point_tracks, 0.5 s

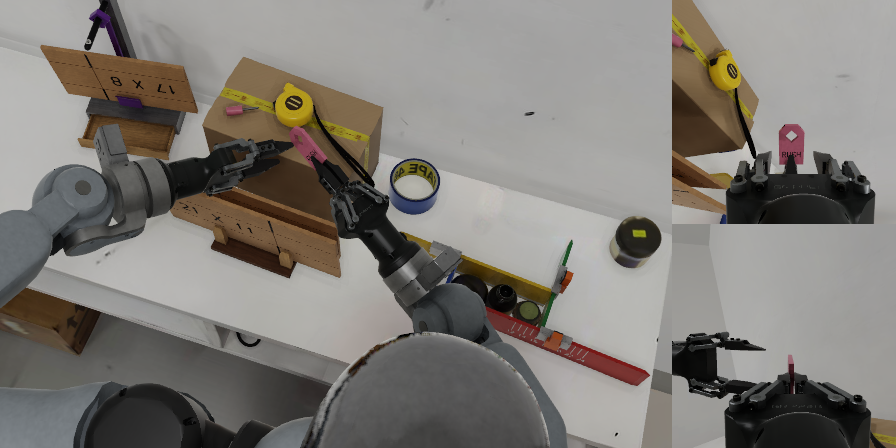R -26 -91 1157, -63 -77 2, 65 -52 55, 6. L -79 -98 1134, 81 -27 52, 42 -36 -83, 52. Camera 1300, 0 -44 -90
0: (371.2, 225.2, 1.155)
1: (312.0, 164.4, 1.150)
2: (324.0, 155.8, 1.164)
10: (202.3, 173.7, 1.071)
11: (288.7, 142.2, 1.104)
12: (270.2, 164.6, 1.164)

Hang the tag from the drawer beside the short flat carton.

0: (371.1, 224.6, 1.154)
1: (313.2, 162.7, 1.151)
2: (322.6, 156.0, 1.162)
10: (216.1, 169.2, 1.082)
11: (301.3, 138.1, 1.115)
12: (282.2, 160.5, 1.175)
